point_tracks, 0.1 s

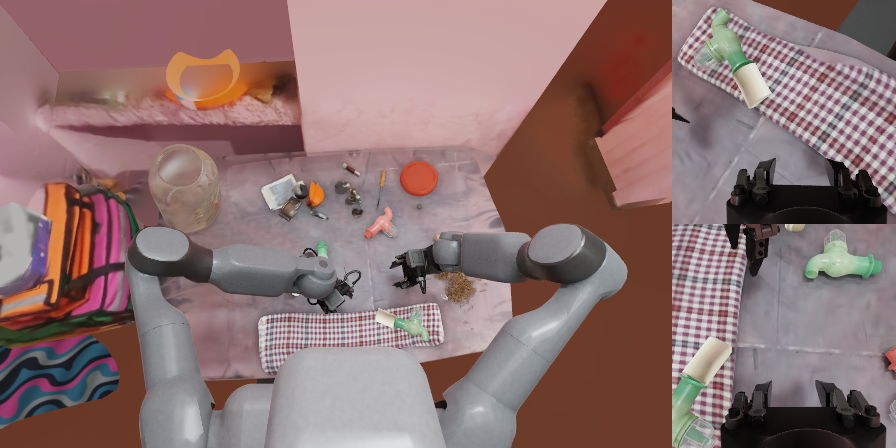R 173 157 1301, -35 32 88, -14 -95 28, 51. L 19 233 1268, 27 39 88, -77 64 -5, 57. Camera 1355, 1 -36 -93
0: (413.8, 267.0, 1.195)
1: (395.6, 288.0, 1.291)
2: (391.3, 264.7, 1.311)
10: (331.3, 293.4, 1.163)
11: (332.6, 312.3, 1.266)
12: (352.7, 295.2, 1.270)

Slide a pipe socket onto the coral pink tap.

0: (410.0, 254.9, 1.207)
1: (394.5, 277.3, 1.303)
2: (387.6, 254.6, 1.322)
10: (325.3, 294.7, 1.156)
11: (323.0, 309.3, 1.266)
12: (345.5, 294.9, 1.267)
